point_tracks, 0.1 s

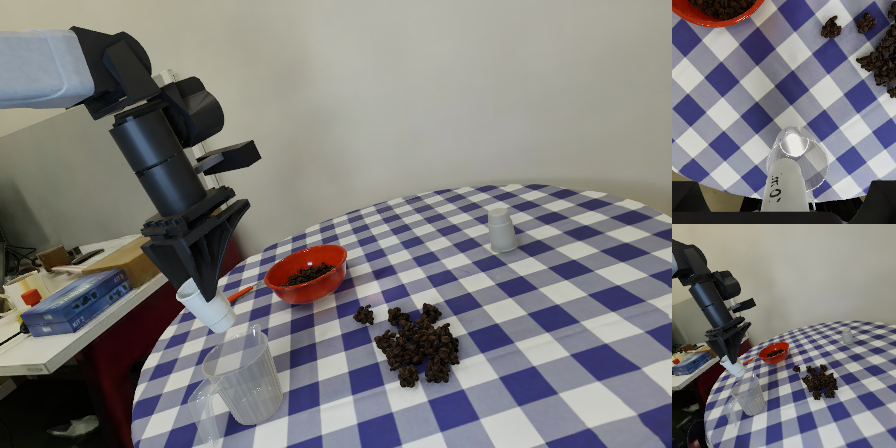R -165 77 464, 36 85 39, 79 -5 -62, 42. Camera 339, -30 -90 -31
0: (137.6, 199.8, 0.417)
1: (179.9, 288.5, 0.483)
2: (210.2, 291.3, 0.445)

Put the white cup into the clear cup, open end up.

0: (144.9, 200.3, 0.414)
1: (181.7, 294.9, 0.470)
2: (210.7, 297.2, 0.436)
